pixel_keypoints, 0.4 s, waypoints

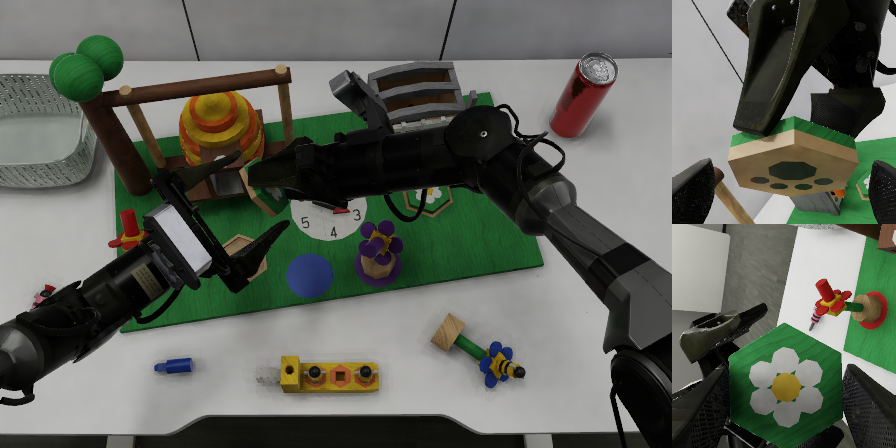R -64 -46 697, -91 10 39, 40 16 90, 59. L -87 -32 703, 75 -58 32, 55 81 17, 80. Camera 889, 0 -41 -91

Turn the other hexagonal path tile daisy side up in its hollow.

R546412500431430528449441474 L279603475406558478347436477
